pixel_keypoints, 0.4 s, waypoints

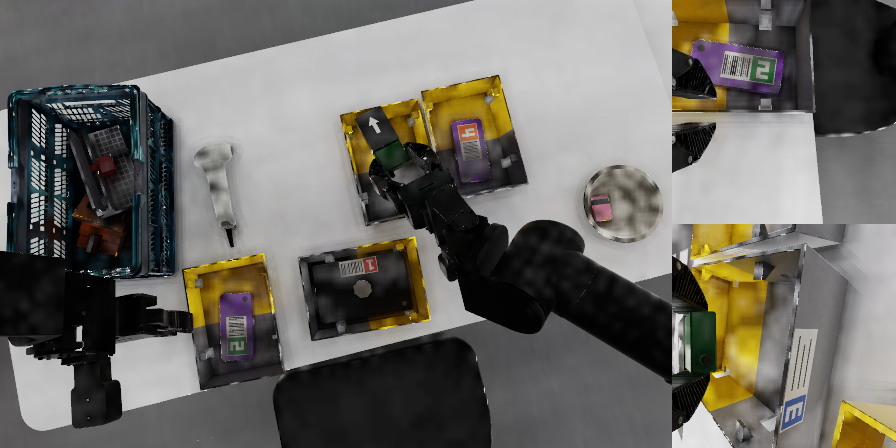R 99 -113 798, -31 -58 76, -89 45 -3, 50. L -256 166 750, 23 27 93, -96 21 18, 21. Camera 853, -1 -12 -99

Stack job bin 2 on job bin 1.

R586465545563406539549417541 L307647535342658529361653530
